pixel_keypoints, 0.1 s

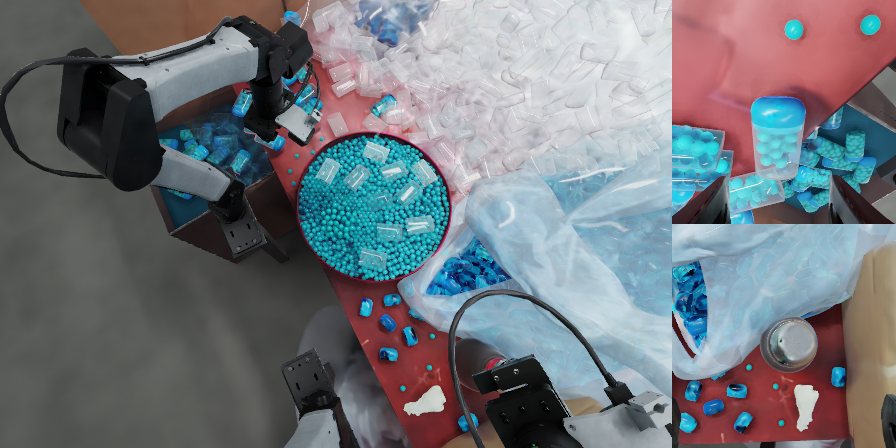R 231 212 375, 43 2 90, 45 86 -23, 98. L -143 -213 722, -13 20 97, -40 88 -24, 50. Camera 723, 0 -25 -97

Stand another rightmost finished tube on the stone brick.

R716868499 L436315504428378502444337504
